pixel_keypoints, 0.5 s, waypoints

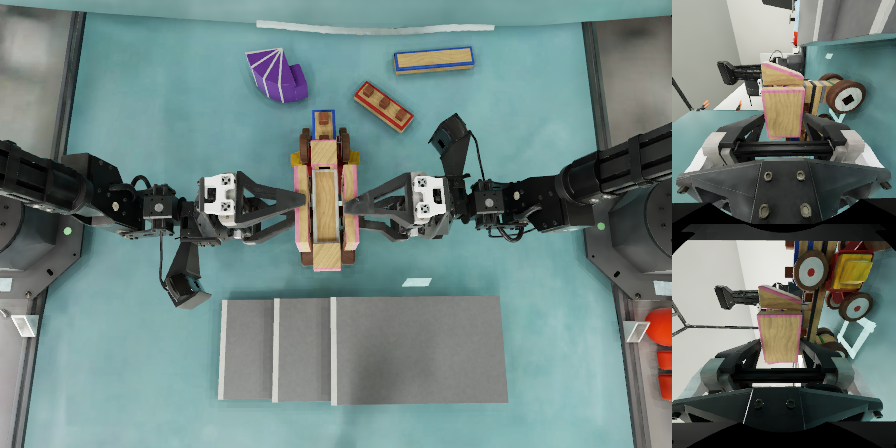R 25 -11 562, -100 5 -5, -4 21 98, 63. L -51 -20 563, 100 -4 1, 0 23 97, 63. Camera 668, 1 -21 -98

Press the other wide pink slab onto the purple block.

R609482494516483528513494457 L368481497465483459462470530
